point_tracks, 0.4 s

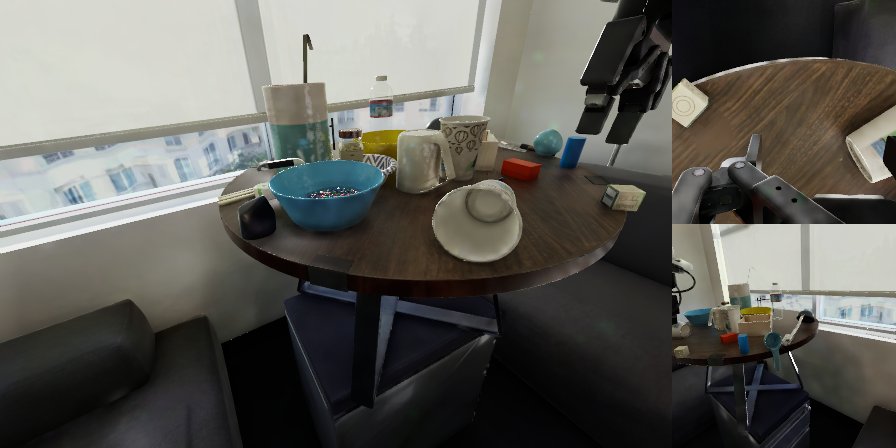R 321 -101 327, -16 94 31, -87 2 -49, 88. Camera 196, -7 -88 -47
0: (654.1, 24.1, 0.289)
1: (618.2, 145.7, 0.353)
2: (582.8, 133.7, 0.301)

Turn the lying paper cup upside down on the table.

0: (584.7, 48.3, 0.312)
1: (580.2, 162.7, 0.348)
2: (507.5, 143.7, 0.330)
